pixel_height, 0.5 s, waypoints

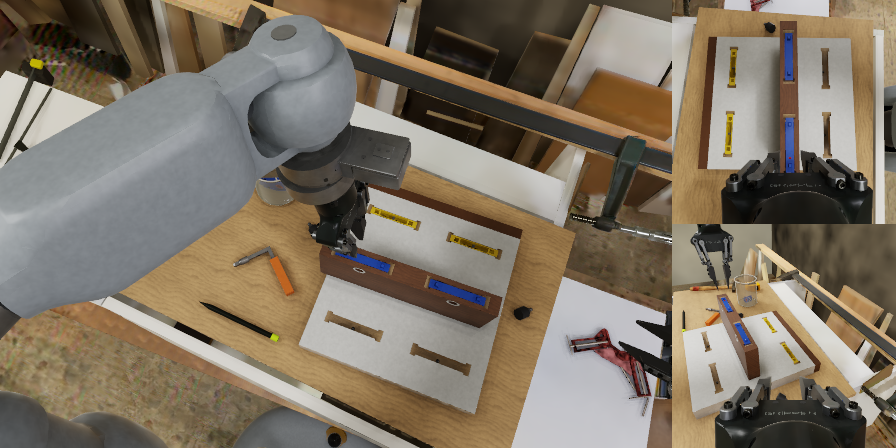R 353 589 92, -56 56 60, 73 0 68, 34. L 28 613 214, 22 97 -9, -34 -1 -94, 25. Camera 1161, 0 93 37, 100 0 0

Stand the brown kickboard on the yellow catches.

R637337573500500500501 L372251544500500499531
